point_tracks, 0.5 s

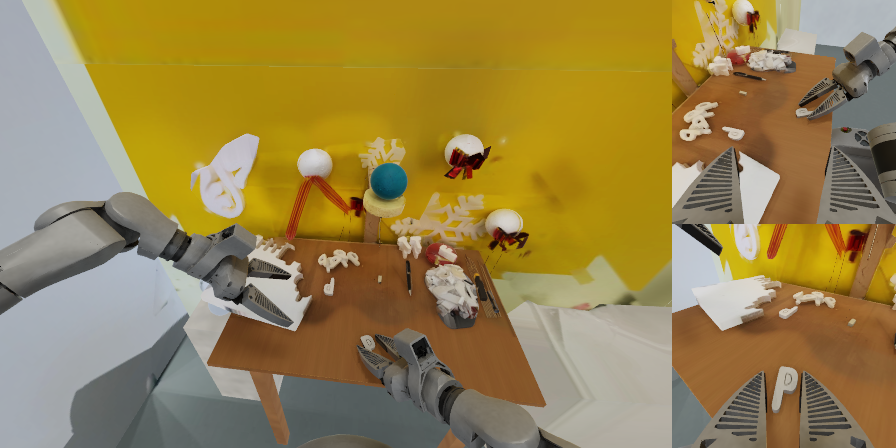R 83 293 656, -43 2 90, 86 -30 42, 46. L -111 166 612, 69 51 52, 16 59 -79, 119. Base. Camera 646, 0 -81 -59
0: (402.9, 368.0, 0.547)
1: (359.2, 352.0, 0.642)
2: (381.2, 338.8, 0.669)
10: (240.5, 275.7, 0.550)
11: (287.3, 324.5, 0.557)
12: (286.2, 274.9, 0.668)
base: (0.000, 0.000, 0.000)

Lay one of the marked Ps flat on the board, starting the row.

0: (401.5, 367.7, 0.553)
1: (363.0, 348.9, 0.653)
2: (375.9, 341.2, 0.669)
10: (240.5, 275.8, 0.551)
11: (287.4, 324.5, 0.558)
12: (286.1, 274.9, 0.668)
